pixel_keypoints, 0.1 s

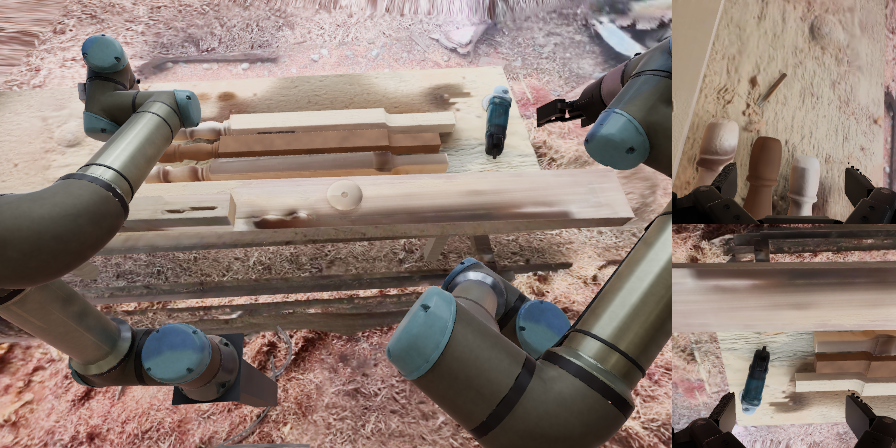R 457 -208 782, -2 2 100, -100 3 -2, 88. L -547 -289 1040, -31 13 94, -18 -98 8, 88. Camera 1017, -2 -48 -88

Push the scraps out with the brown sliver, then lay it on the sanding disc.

L292330564300330560296383551
